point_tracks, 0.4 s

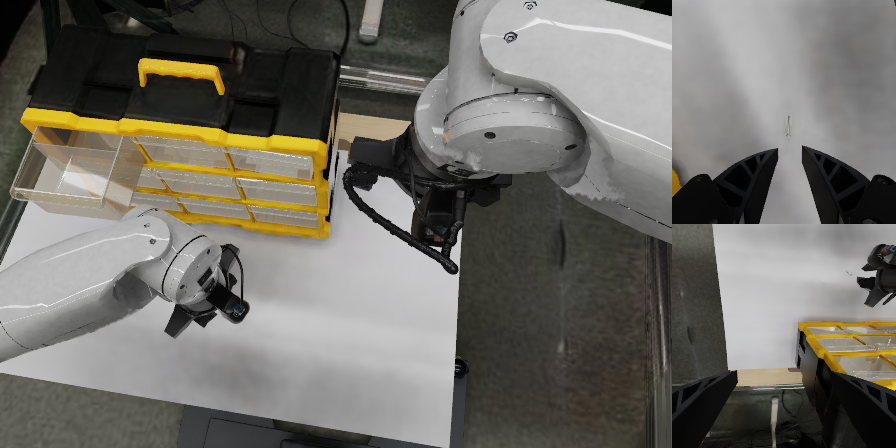R 77 -43 540, -12 20 97, -99 -14 -9, 79. L -188 126 791, 0 37 93, -53 79 -32, 31. Camera 844, 0 -38 -93
0: (443.6, 144.6, 0.423)
1: (452.0, 190.6, 0.544)
2: (362.2, 177.0, 0.535)
10: (197.0, 284.7, 0.680)
11: (206.6, 318.2, 0.783)
12: (226.1, 291.1, 0.799)

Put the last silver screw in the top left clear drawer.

0: (443.7, 144.6, 0.423)
1: (452.5, 190.6, 0.544)
2: (361.7, 176.9, 0.535)
10: (209.4, 295.1, 0.722)
11: (216.9, 325.9, 0.825)
12: (235.8, 299.3, 0.841)
